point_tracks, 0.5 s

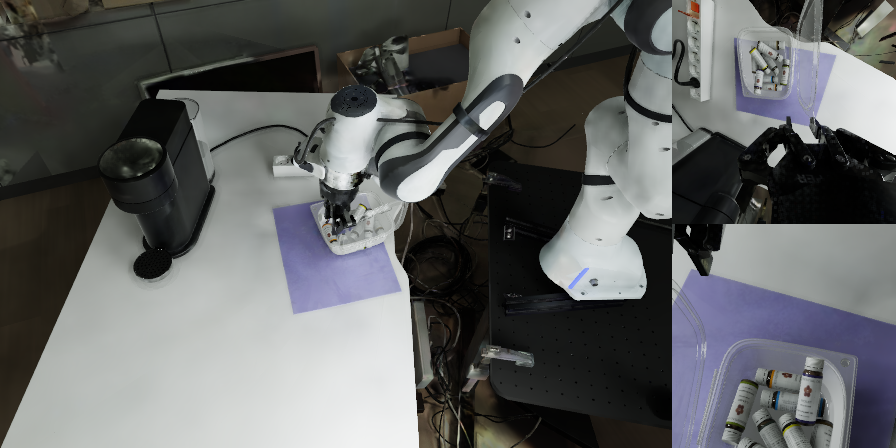R -6 -3 1063, -10 54 83, 37 80 -48, 39. Camera 1014, 0 -64 -77
0: (339.2, 187.8, 0.963)
1: (328.2, 211.3, 1.077)
2: (338.4, 233.7, 1.049)

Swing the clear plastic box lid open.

0: (363.4, 247.0, 0.932)
1: (341.4, 232.5, 1.052)
2: (354.0, 273.0, 1.045)
